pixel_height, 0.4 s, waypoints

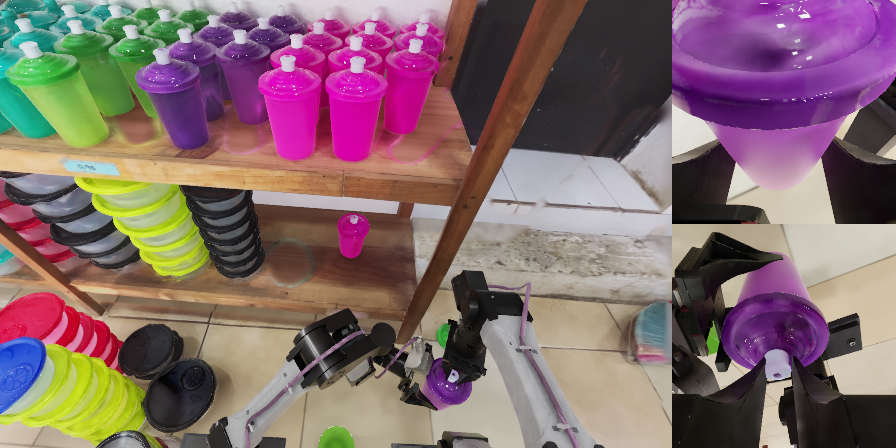R 277 718 199, 10 100 -1, 91 -9 -41, 21. L 275 840 196, 87 2 -49, -49 -3 -87, 70. Camera 849, 2 75 66, 100 -3 0

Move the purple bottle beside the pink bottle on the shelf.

R451375132500513504490 L438391011501499499459
